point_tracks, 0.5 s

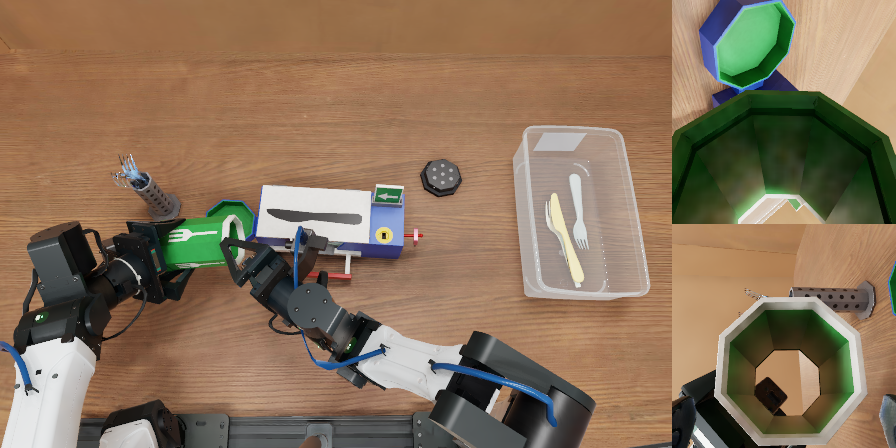R -147 49 720, -77 -52 36, 17 39 91, 89. L -240 33 745, 50 -38 78, -13 -92 -36, 75. Camera 861, -1 -35 -94
0: (298.0, 301.7, 0.677)
1: (225.6, 243.5, 0.671)
2: (251.0, 266.9, 0.770)
10: (117.7, 280.9, 0.651)
11: (175.5, 216.6, 0.727)
12: (190.7, 271.6, 0.762)

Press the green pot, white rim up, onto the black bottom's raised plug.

0: (283.4, 292.5, 0.687)
1: (212.3, 234.6, 0.681)
2: (239.2, 259.0, 0.781)
10: (117.7, 280.9, 0.651)
11: (178.9, 228.9, 0.735)
12: (187.5, 260.1, 0.755)
